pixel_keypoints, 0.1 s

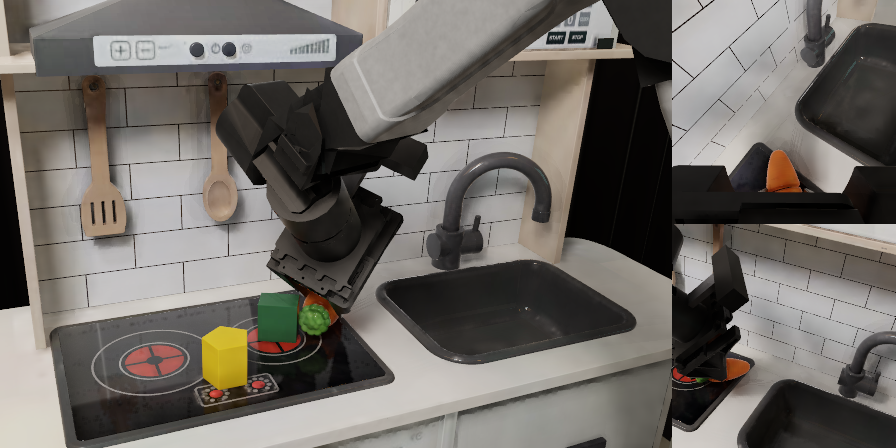R -12 73 707, 18 34 92, 84 43 -32, 36. Camera 358, 4 -93 -37

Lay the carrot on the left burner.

R464524472472567475516602477
